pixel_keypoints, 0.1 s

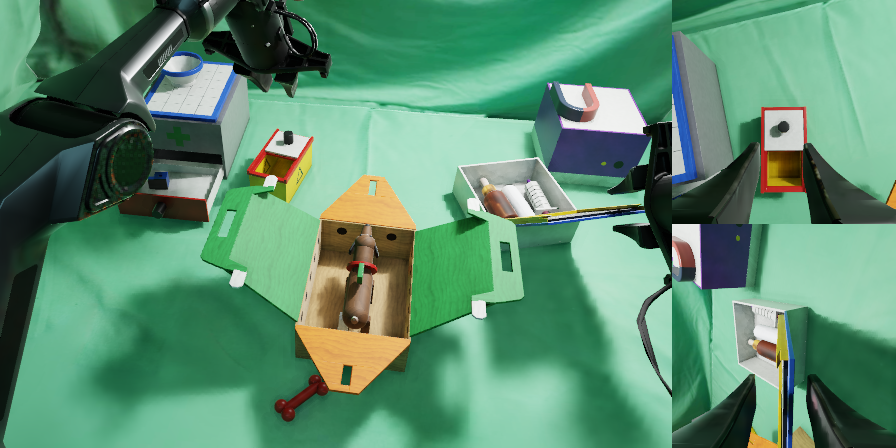R 323 -17 656, -17 5 98, 12 99 -2, 33. L -76 -187 781, 12 32 94, 95 24 -21, 30. Camera 575, 4 -72 -69

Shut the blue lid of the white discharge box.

R866457504785432503791509504 L421203500463295500424283501
